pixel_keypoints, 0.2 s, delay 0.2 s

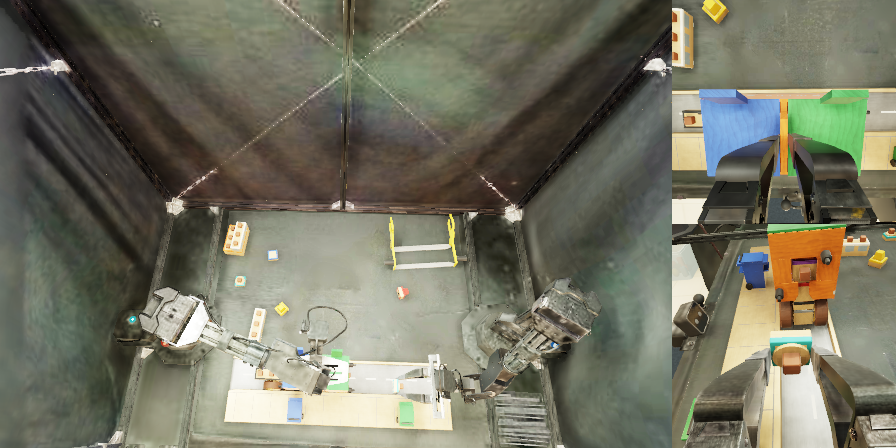R 169 426 1038, -96 11 26, 3 -88 47, 30. L -50 365 995, -1 23 97, 100 5 -1, 7. Camera 1240, 0 -44 -90

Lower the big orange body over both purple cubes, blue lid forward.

R611741503564747510564734496 L478724511484715510476714510
